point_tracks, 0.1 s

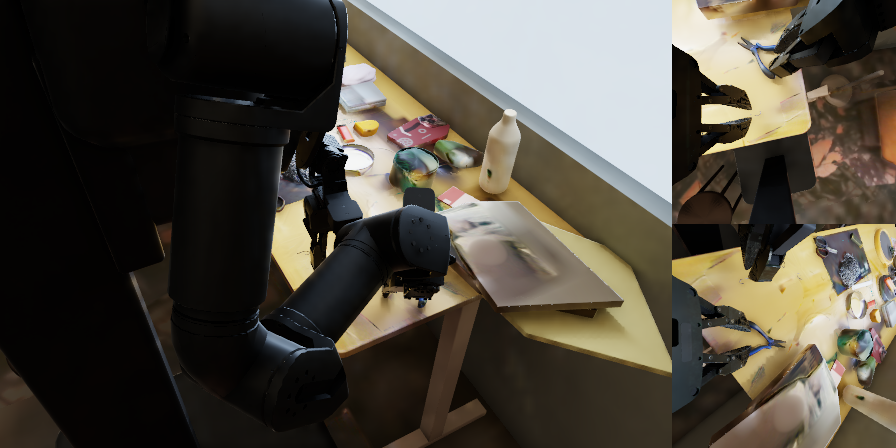R 129 121 995, 2 29 96, 100 5 -4, 29. L -4 95 1002, 6 84 54, -96 19 -20, 16. Camera 783, 0 -74 -68
0: (413.0, 276.1, 0.880)
1: (392.3, 288.2, 0.996)
2: (418.8, 289.6, 0.994)
10: (329.8, 221.0, 0.937)
11: (324.4, 277.0, 0.998)
12: (343.0, 272.9, 1.006)

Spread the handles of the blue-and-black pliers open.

0: (414.1, 277.8, 0.880)
1: (392.0, 290.2, 0.996)
2: (422.5, 291.9, 0.993)
10: (329.9, 221.0, 0.937)
11: (324.9, 276.9, 0.998)
12: (342.9, 272.9, 1.005)
